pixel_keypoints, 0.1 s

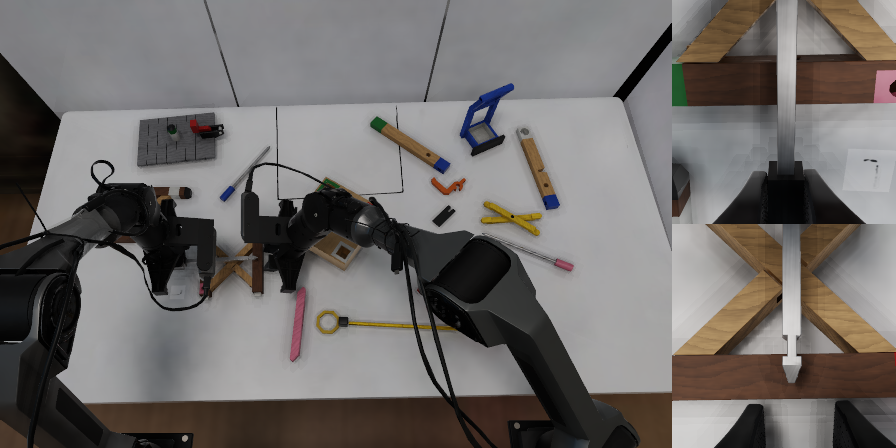R -119 62 904, -49 38 78, -6 -91 41, 29. L -279 66 885, 3 42 90, 5 90 -43, 14. Camera 861, -2 -43 -90

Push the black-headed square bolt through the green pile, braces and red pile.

R463516499435574497435532500 L320517500343564504345549497
